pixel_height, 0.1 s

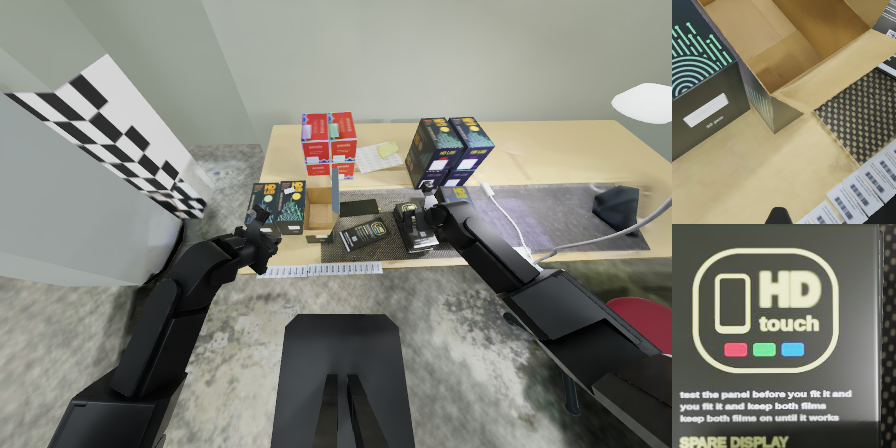R 271 541 325, -8 90 44, 98 -1 19, 99. L -150 436 200, 41 71 57, 81 0 -58, 0. Base. Camera 627, 0 87 50, 100 0 0

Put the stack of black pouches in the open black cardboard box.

R417220083500500500500 L278241190500500500500 B500500500
